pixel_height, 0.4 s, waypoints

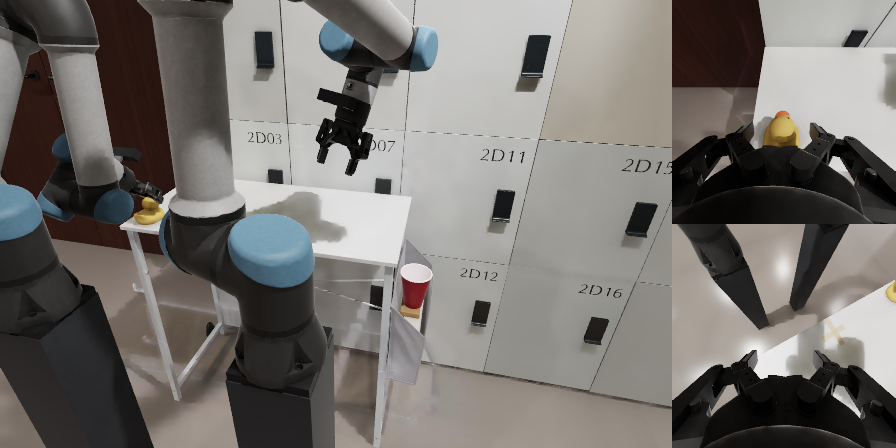R -5 350 911, -32 92 -25, -72 -6 69, 85. L -549 508 1074, 17 75 64, 97 0 -25, 85. Camera 576, 0 48 87, 100 1 0

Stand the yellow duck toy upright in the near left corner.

R335166226500500500501 L141181126477500506500
